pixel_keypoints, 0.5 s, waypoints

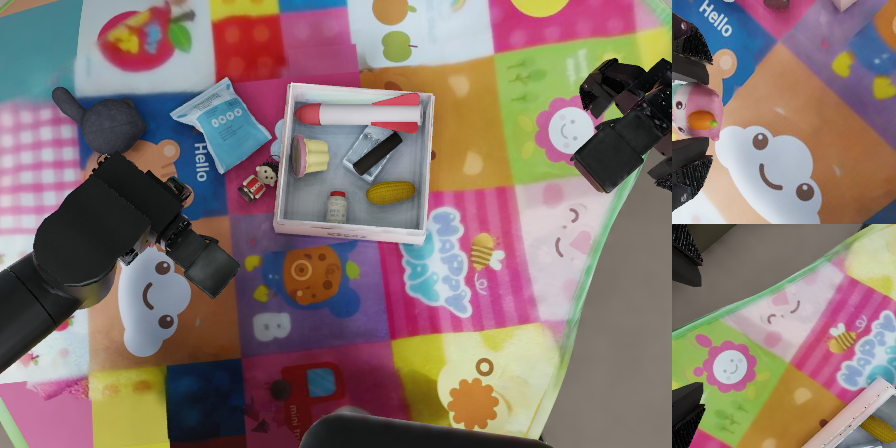R 331 -90 983, 1 20 98, -65 -75 15, 82. L -237 0 1100, -14 10 98, -63 76 -17, 47. Camera 1133, 0 -22 -98

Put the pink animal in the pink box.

R821334500814433500753337500 L447445458438447468455439459
